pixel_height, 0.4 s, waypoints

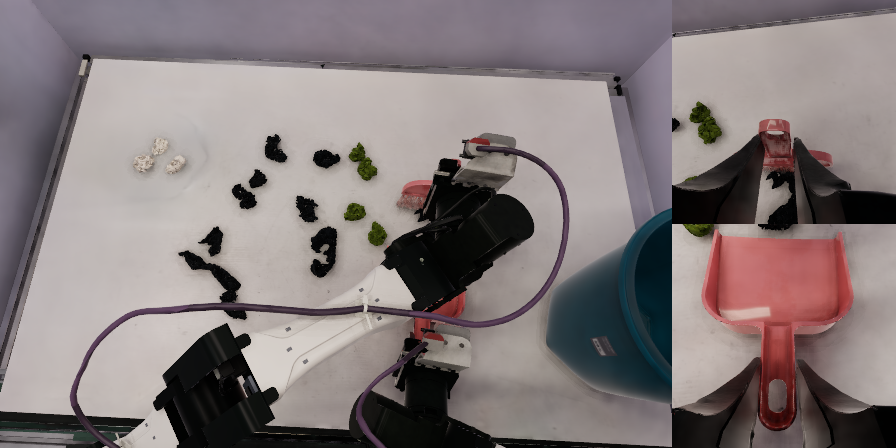R 140 709 57, 17 45 88, 98 0 -19, 25. L 178 594 293, 16 27 95, 99 1 -17, 21. Camera 763, 0 94 34, 100 -1 0

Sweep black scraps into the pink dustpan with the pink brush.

R419340049496499501475 L449204167484501501479
